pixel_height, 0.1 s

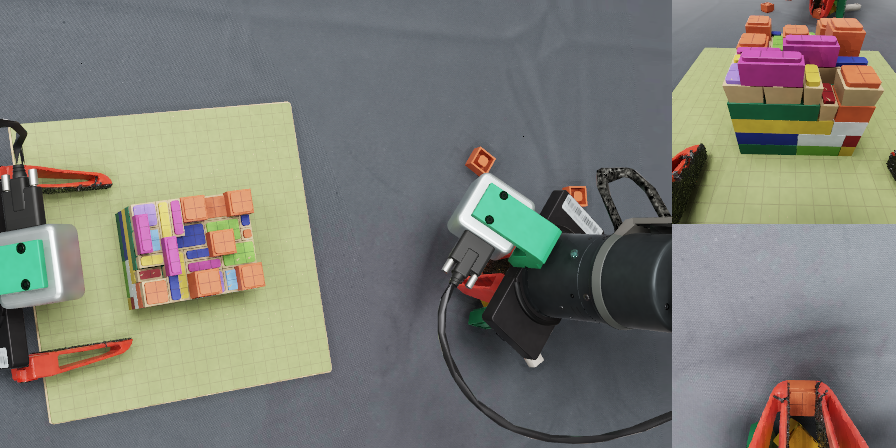R 407 687 61, -18 98 12, 56 0 83, 14. L 130 695 60, 93 34 15, 16 0 -99, 98. Camera 704, 39 91 12, 92 -39 0

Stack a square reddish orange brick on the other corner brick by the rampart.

R484274023500500500486 L094269003500499501500
